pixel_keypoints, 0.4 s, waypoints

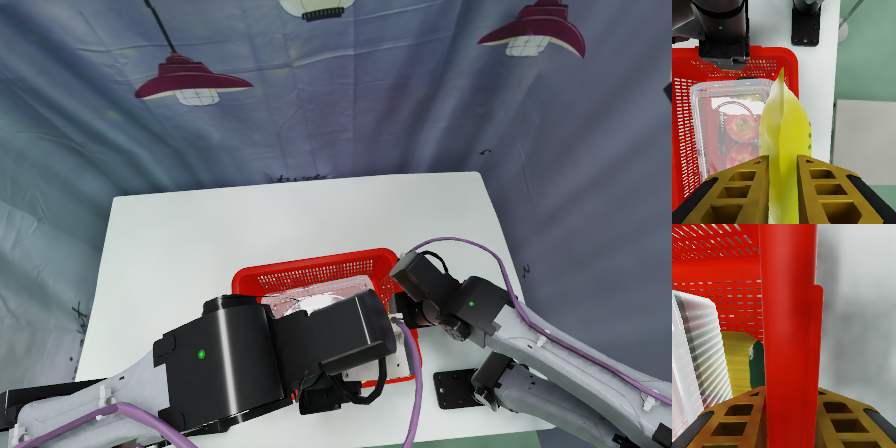R 135 173 707, -24 25 94, 97 -5 26, 19. L 17 182 460, 39 36 85, 14 89 -44, 13. Camera 803, -1 -42 -91

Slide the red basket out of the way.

R595625500561627503571626496 L471696486519704497516681483
